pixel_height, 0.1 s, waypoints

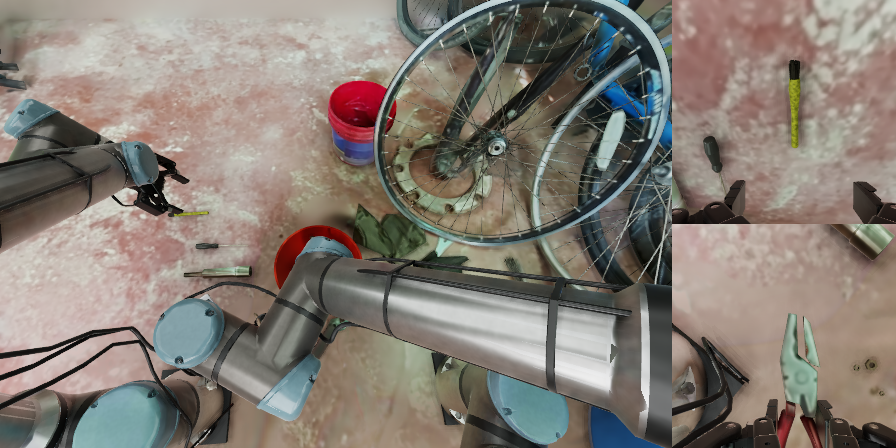R -163 664 35, -1 100 0, 74 1 67, 34. L -376 649 395, 50 87 3, -6 0 100, 87. Camera 743, 3 89 45, 100 -3 0

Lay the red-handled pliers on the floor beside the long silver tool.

R220325055500466500466 L184197095500500500499
